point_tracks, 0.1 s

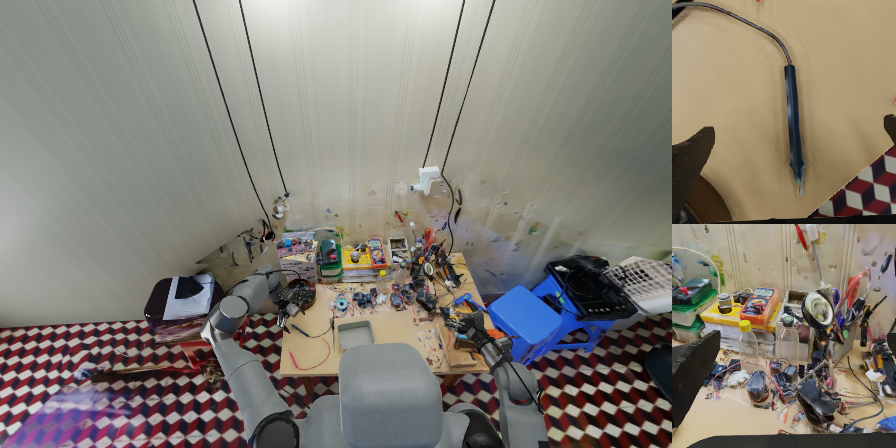R 419 286 1078, -27 -50 82, 96 -23 17, 100. L -174 453 1346, 34 79 51, -56 60 -57, 100. Camera 1334, -3 -70 -71
0: (473.5, 329.7, 0.979)
1: (437.0, 308.0, 1.068)
2: (466.8, 298.7, 1.088)
10: (286.2, 307.2, 1.284)
11: (288.8, 335.5, 1.311)
12: (305.7, 314.2, 1.380)

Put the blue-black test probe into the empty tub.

10: (286.9, 308.3, 1.288)
11: (292.6, 332.6, 1.326)
12: (303.7, 318.5, 1.372)
